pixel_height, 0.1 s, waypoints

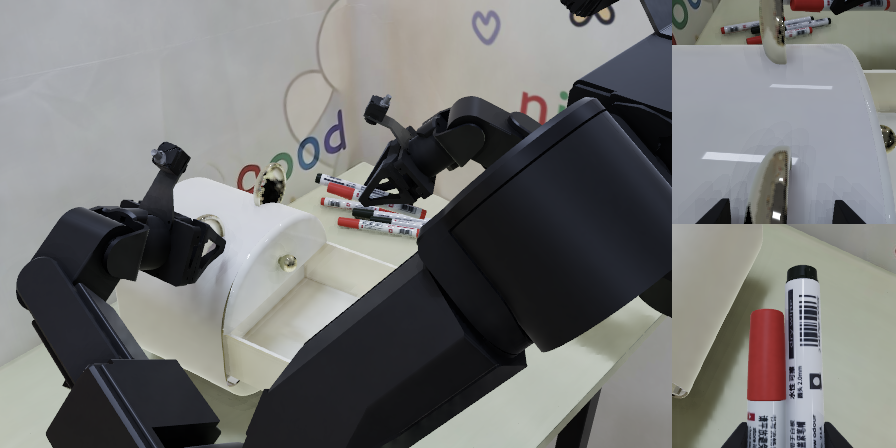R 46 636 984, -73 67 12, 18 3 98, 29. L -152 572 787, 47 50 73, 84 0 -55, 42. Camera 814, 0 57 82, 100 0 0

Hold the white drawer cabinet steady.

R386185208502484503485 L199241241500499500485
